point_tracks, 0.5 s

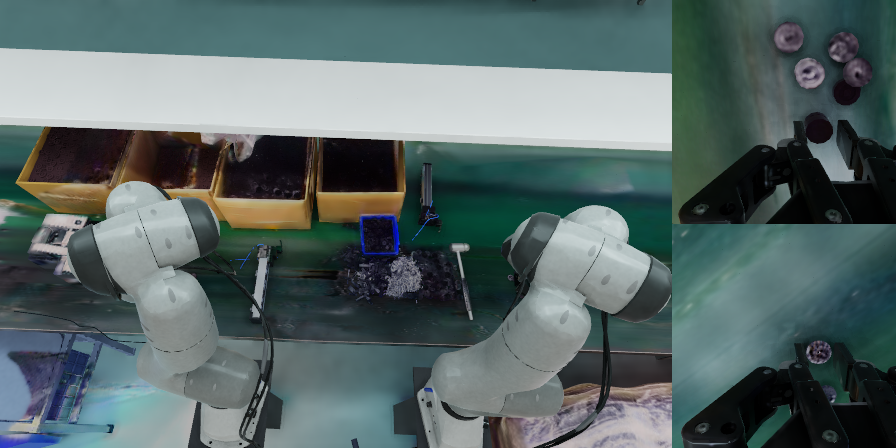R 603 224 1213, -2 48 88, -77 -57 30, 26. L -541 170 1214, -2 48 88, -17 86 -48, 29. Camera 1182, 1 -48 -88
0: (542.9, 280.9, 1.107)
1: (531.1, 298.5, 1.206)
2: (517.8, 289.5, 1.219)
10: (151.9, 262.6, 1.108)
11: (164.3, 284.4, 1.202)
12: (170.2, 270.1, 1.225)

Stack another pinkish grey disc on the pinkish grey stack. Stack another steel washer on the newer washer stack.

0: (540.7, 260.8, 1.122)
1: (528.9, 280.4, 1.219)
2: (516.4, 270.8, 1.235)
10: (168.5, 258.6, 1.103)
11: (179.5, 280.9, 1.196)
12: (185.2, 266.5, 1.220)
